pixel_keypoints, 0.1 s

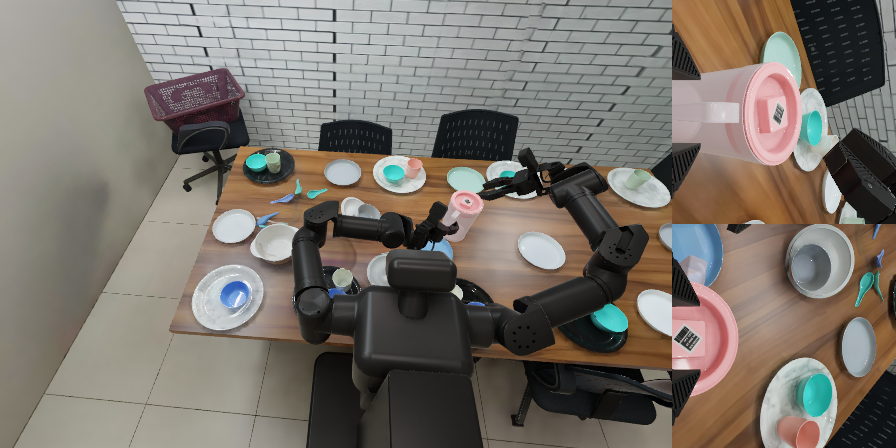R 571 -127 1216, -58 13 80, 54 -67 51, 49. L 437 -12 1229, 61 -22 76, 72 55 -42, 49. Camera 1187, 0 -60 -80

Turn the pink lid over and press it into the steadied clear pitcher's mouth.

done
